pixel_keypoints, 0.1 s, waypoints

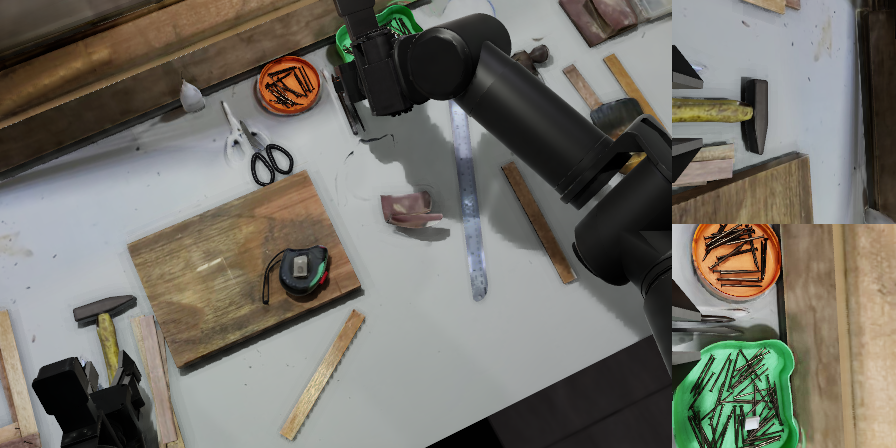R 29 -216 998, -16 -17 97, 94 -34 9, 24. L -304 194 895, -23 -45 86, 95 -31 9, 38. Camera 968, 0 -28 -96

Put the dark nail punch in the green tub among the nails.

R532286498501299498531284499 L267811500293707500255726501
